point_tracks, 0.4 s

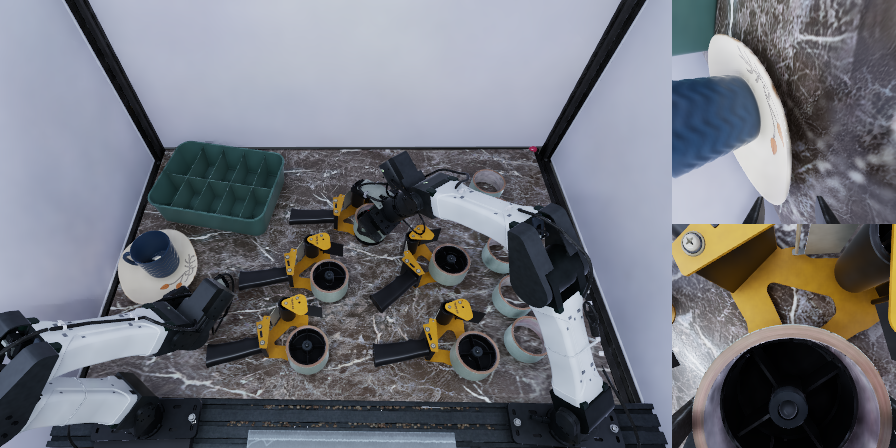R 89 -9 977, -42 23 88, 65 -60 47, 87. L -352 169 883, -49 -17 85, 37 84 38, 30. Camera 860, -2 -57 -82
0: (399.8, 206.9, 0.872)
1: (358.8, 233.5, 0.952)
2: (385.2, 207.7, 1.002)
10: (186.6, 320.9, 0.781)
11: (183.2, 309.1, 0.893)
12: (171.2, 291.6, 0.874)

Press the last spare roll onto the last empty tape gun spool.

0: (397.1, 214.2, 0.888)
1: (360.3, 237.3, 0.975)
2: (381.9, 215.7, 1.015)
10: (186.6, 320.8, 0.781)
11: (183.1, 308.9, 0.893)
12: (171.3, 291.6, 0.874)
